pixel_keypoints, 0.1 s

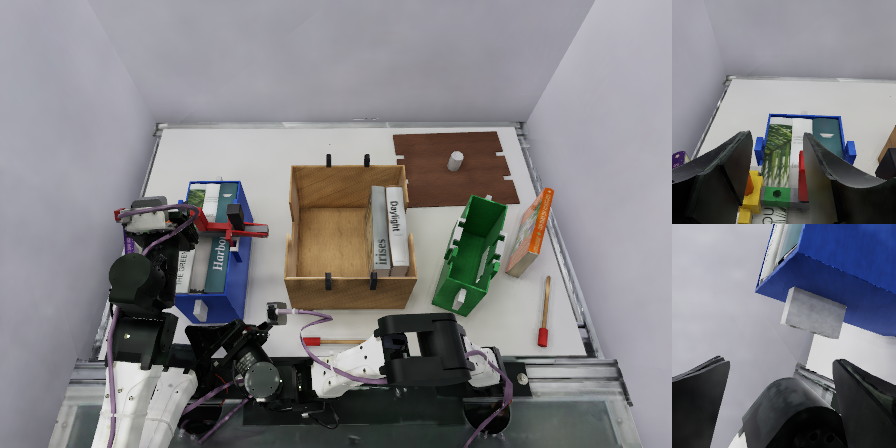R -248 205 791, -64 -65 41, 32 26 91, 75. L -302 -32 754, -9 -90 43, 100 -7 7, 41. Camera 944, 0 -51 -86

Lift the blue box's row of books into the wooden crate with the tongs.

R408728519361652513387658518 L339571513363479511327481511
